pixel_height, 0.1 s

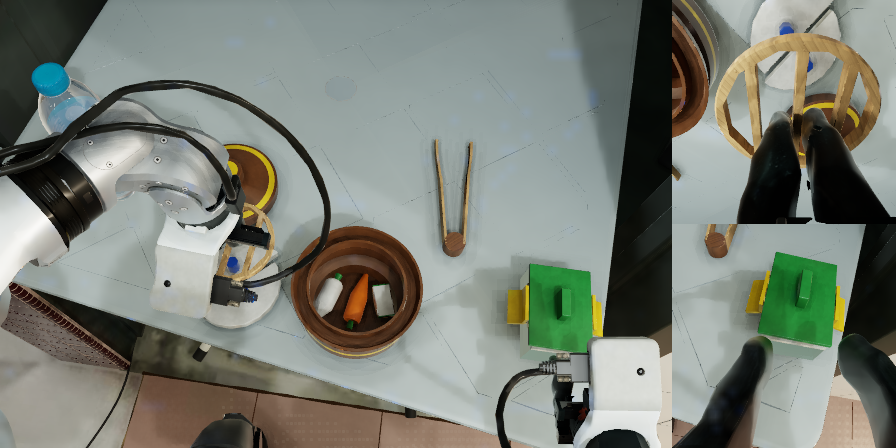R 233 566 124, 12 62 78, 99 -14 -4, 34. L -106 538 246, 1 99 15, -98 -2 21, 4. Camera 681, 0 90 44, 100 0 0

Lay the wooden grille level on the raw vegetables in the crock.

R583368115500500500501 L274246145501511498496
